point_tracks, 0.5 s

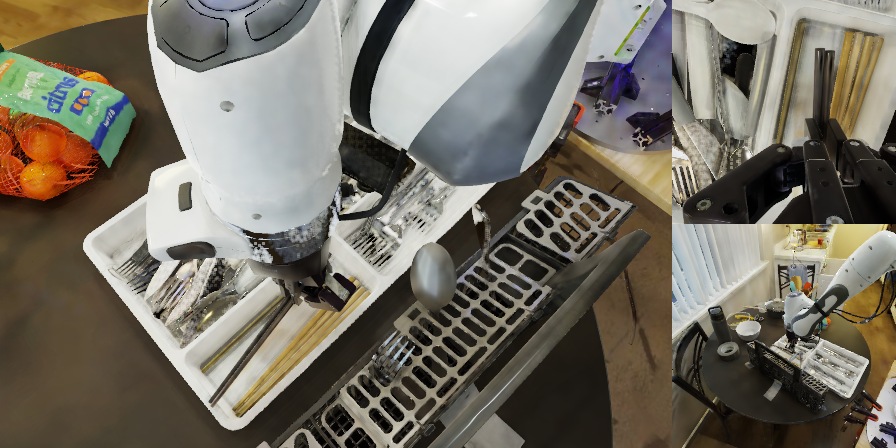R -42 68 483, -1 47 88, 82 51 -26, 10. Camera 536, 0 -46 -89
0: (285.2, 238.7, 0.377)
1: (283.8, 281.3, 0.487)
2: (307.0, 297.2, 0.479)

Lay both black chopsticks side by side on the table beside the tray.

0: (295.1, 226.8, 0.374)
1: (296.5, 273.5, 0.483)
2: (312.1, 284.2, 0.478)
